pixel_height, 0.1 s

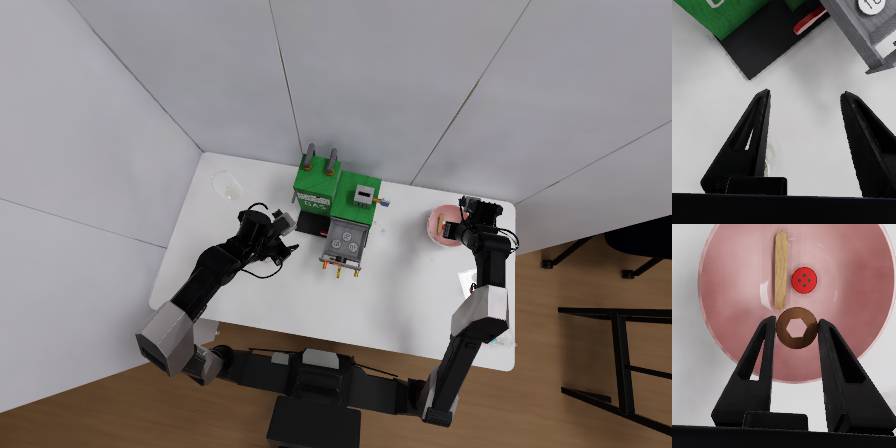R 374 839 226, 9 90 42, 98 -2 -18, 26. L -128 747 170, 47 80 36, 62 0 -79, 49. Camera 952, 0 96 27, 100 0 0

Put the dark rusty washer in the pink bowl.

R456228107499500501489 L290239204500500500499
